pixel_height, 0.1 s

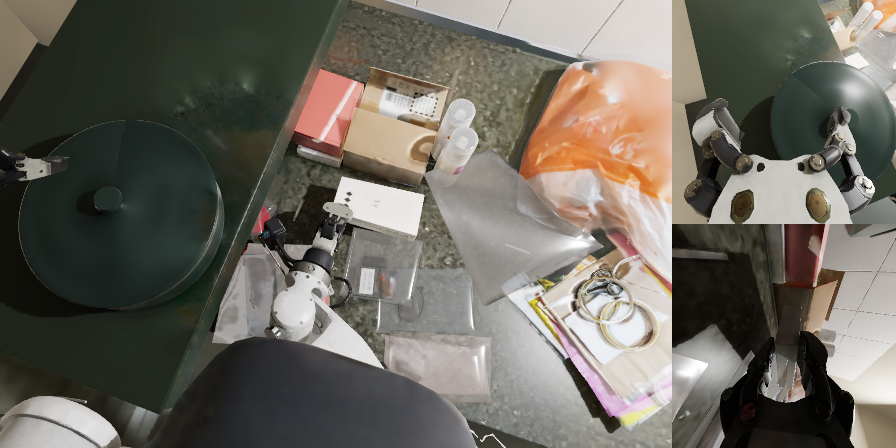R 5 913 297, 32 32 89, 12 -95 30, 31. L -398 570 295, 51 58 63, 80 -3 -60, 120. Camera 987, 0 96 29, 100 0 0

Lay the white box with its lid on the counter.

R340207064499503499469
